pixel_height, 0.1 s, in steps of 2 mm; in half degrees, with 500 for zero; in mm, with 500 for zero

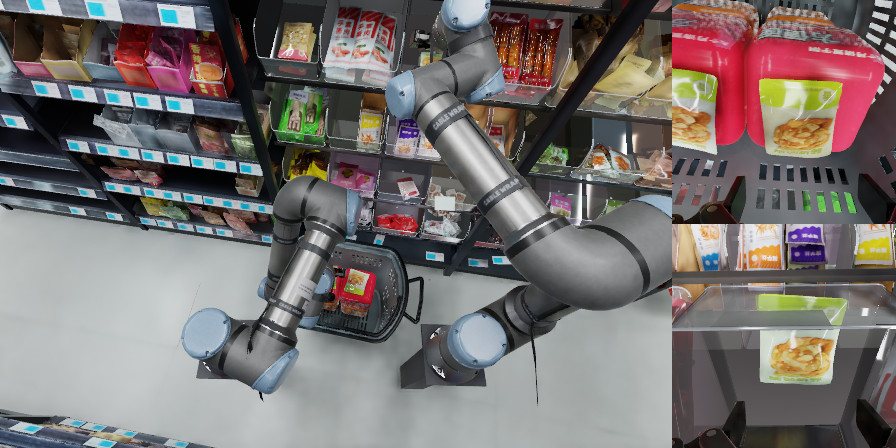R 251 621 822, 11 75 65, -99 0 17, 87. L -49 1387 529, 4 88 47, -100 0 9, 87. Camera 1775, -1 88 47, 100 1 0

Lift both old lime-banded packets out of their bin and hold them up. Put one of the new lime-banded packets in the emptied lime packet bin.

R439049577500500500501 L328271190500500500499
